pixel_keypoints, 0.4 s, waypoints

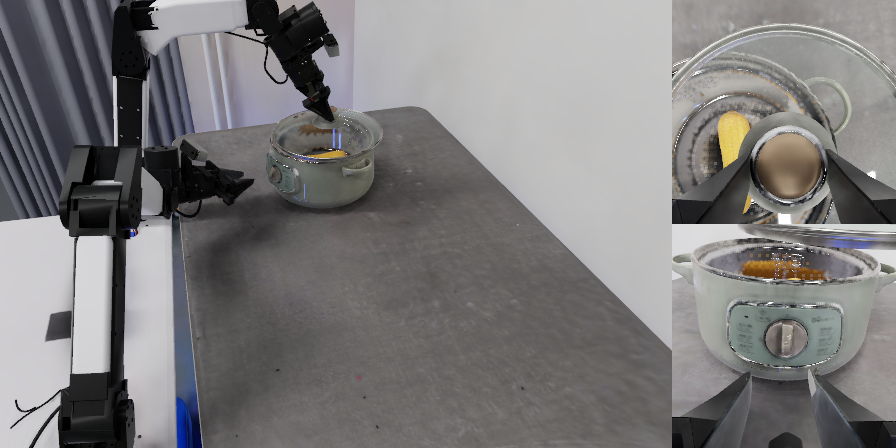R -197 -97 1097, 76 -20 62, 63 47 -62, 35. L -19 -235 1072, 48 65 59, 18 59 -79, 45. Camera 692, 0 -79 -61

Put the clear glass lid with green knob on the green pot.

R357446500401424502417442498 L459252537491319556489314522
